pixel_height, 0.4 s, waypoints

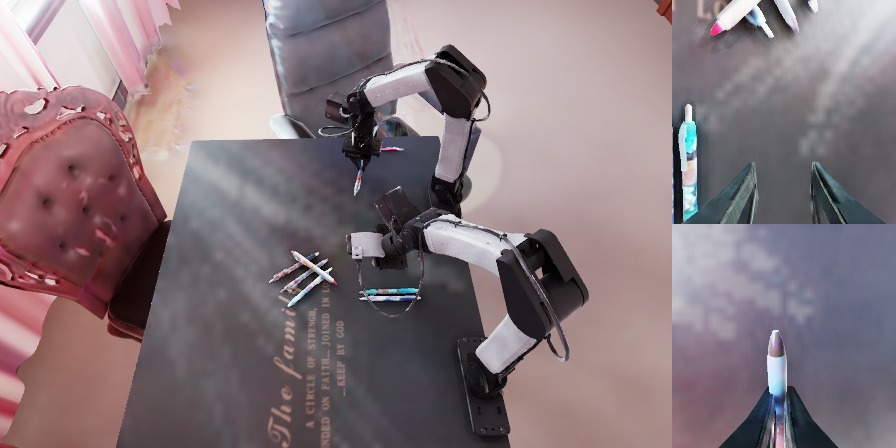R 74 896 826, 3 100 -4, 98 -3 -21, 9. L 95 866 513, -34 90 28, -9 -32 94, 36. Camera 948, 0 82 57, 100 0 0

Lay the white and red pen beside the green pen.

R352176081469530495494 L359227108534487533501
